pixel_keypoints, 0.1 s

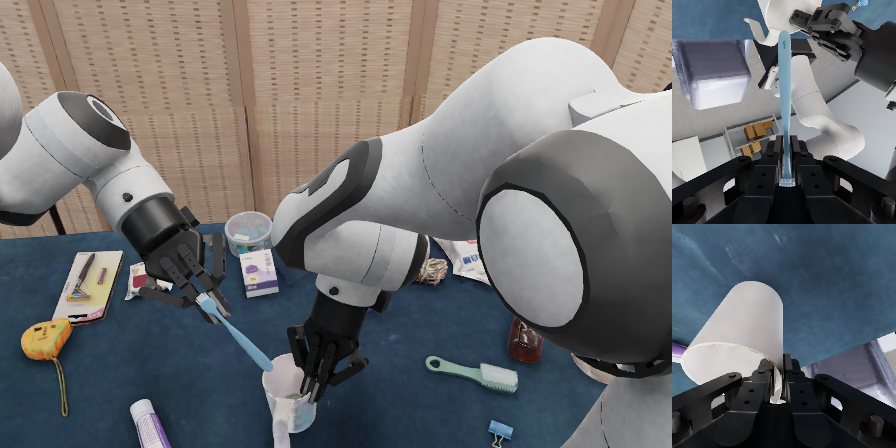R -33 240 802, -30 93 23, 86 36 -36, 7. L -153 106 691, 62 76 -20, 78 -60 14, 6. Camera 850, 1 -75 -66

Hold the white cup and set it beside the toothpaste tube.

R502645488470747490481758493 L328525490388626489374642489
